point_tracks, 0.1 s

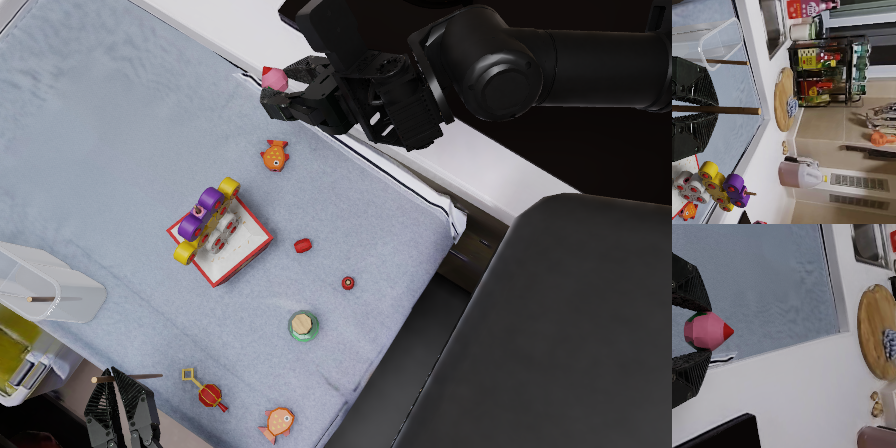R -79 -190 801, -61 -27 74, 65 -71 28, 35. L -244 169 646, -36 -85 38, 93 -36 9, 5. Camera 926, 0 -22 -97
0: (331.6, 93.3, 0.711)
1: (264.0, 97.4, 0.793)
2: (291.6, 71.3, 0.808)
10: (139.6, 490.1, 0.601)
11: (124.7, 373.8, 0.647)
12: (102.7, 382.4, 0.645)

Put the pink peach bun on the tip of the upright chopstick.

0: (333.1, 142.7, 0.704)
1: (257.1, 127.3, 0.766)
2: (265.8, 116.2, 0.773)
10: (139.5, 490.1, 0.600)
11: (122.5, 374.6, 0.647)
12: (104.9, 381.6, 0.645)
